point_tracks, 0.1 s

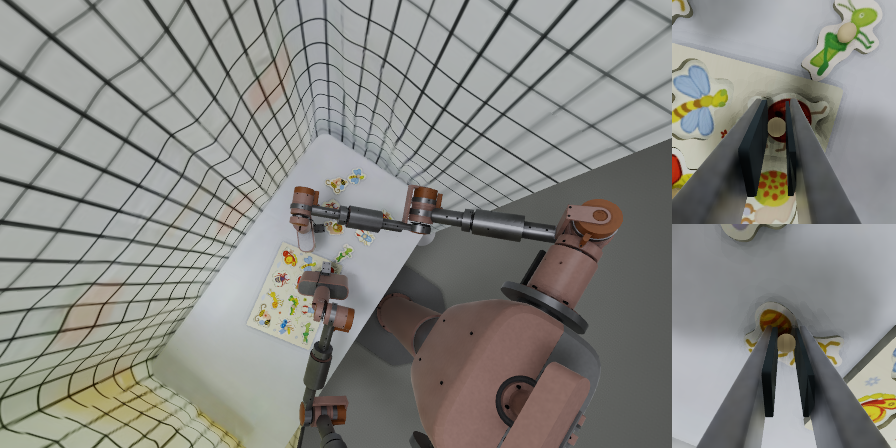R -93 30 1200, 1 13 99, 14 98 -13, 11. L -31 155 1167, 4 -22 97, 99 12 -2, 11. Camera 1213, 0 -13 -99
0: (305.4, 228.8, 1.081)
1: (308.0, 228.4, 1.202)
2: (309.2, 237.3, 1.198)
10: (324.0, 285.0, 1.050)
11: (331.3, 271.4, 1.166)
12: (322.1, 270.3, 1.167)

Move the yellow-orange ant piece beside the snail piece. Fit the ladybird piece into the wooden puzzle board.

0: (305.4, 228.7, 1.081)
1: (308.3, 229.9, 1.202)
2: (309.0, 235.7, 1.199)
10: (324.3, 285.0, 1.052)
11: (329.8, 271.3, 1.169)
12: (323.8, 270.6, 1.169)
